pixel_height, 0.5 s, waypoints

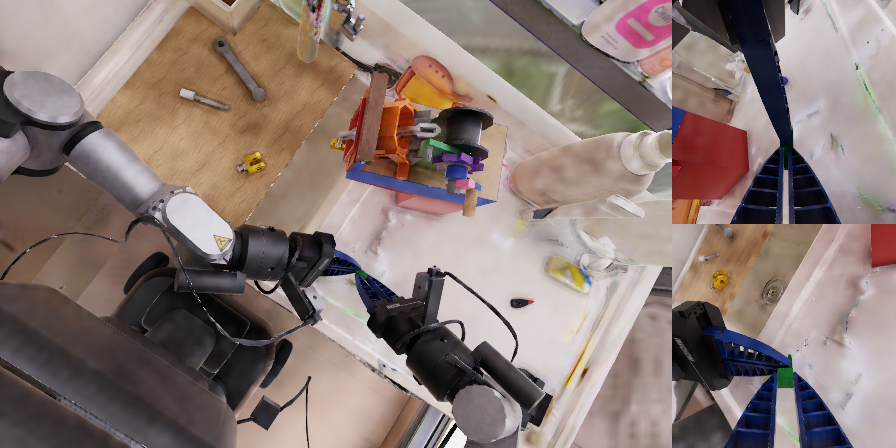R 157 685 -48, -45 66 60, 85 53 5, 15. L 140 696 -21, 91 39 -14, -39 69 -61, 4. Camera 743, 15 98 8, 99 -15 0

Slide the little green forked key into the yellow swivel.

R363281058500500500485 L353266046500500500511
